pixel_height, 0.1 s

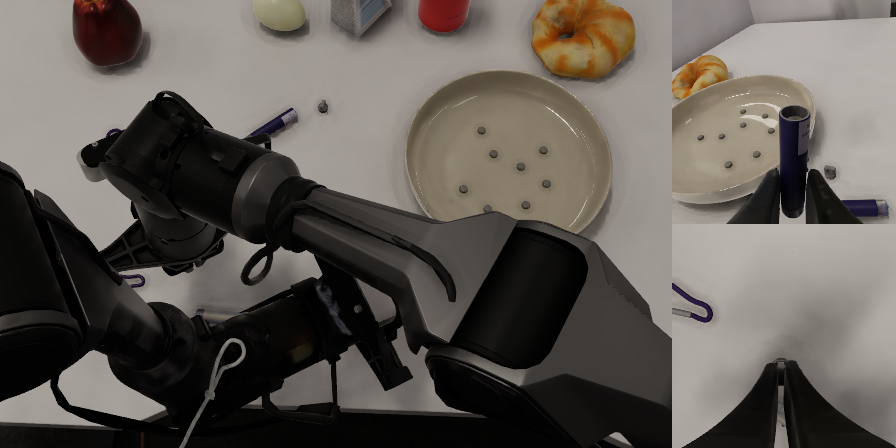R -152 658 267, -12 99 7, 87 7 49, 3. L 62 627 234, 82 31 48, 44 20 -88, 11. Camera 715, -2 91 41, 100 2 0

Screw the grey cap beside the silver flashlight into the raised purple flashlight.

R210221083501500501498 L425274088500500500489
